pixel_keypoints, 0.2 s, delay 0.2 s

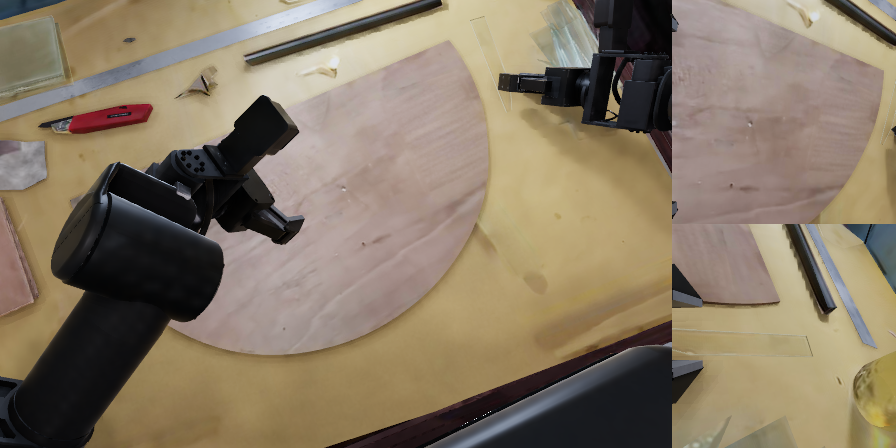R 292 -231 879, -56 -27 78, 83 -16 54, 42. L -77 -46 715, 43 -8 90, 59 78 -21, 107. Camera 822, 0 -25 -97

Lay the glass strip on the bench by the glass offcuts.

R746297500661289492696288507 L386452500470504500415394500
